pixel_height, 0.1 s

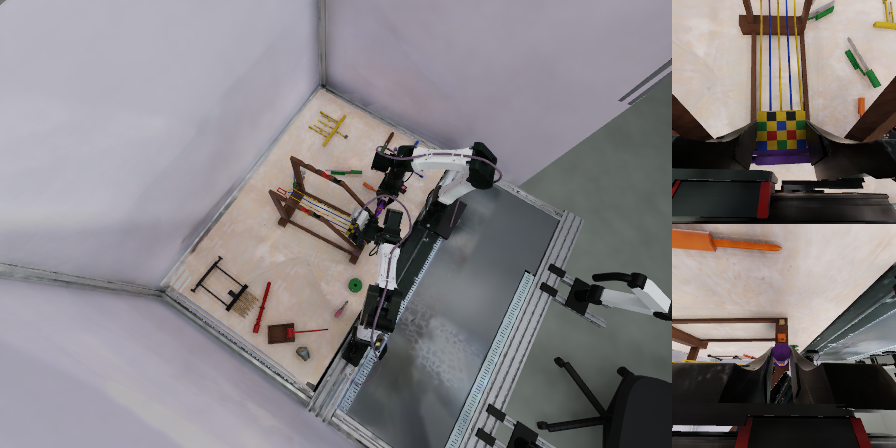R 189 1190 433, -13 95 -28, 88 -2 -47, 24. L 77 1183 329, -73 52 45, 50 -4 86, 72. Camera 1298, 1 96 28, 100 -1 0

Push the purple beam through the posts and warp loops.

R382204108500499501476 L354229114500500500459
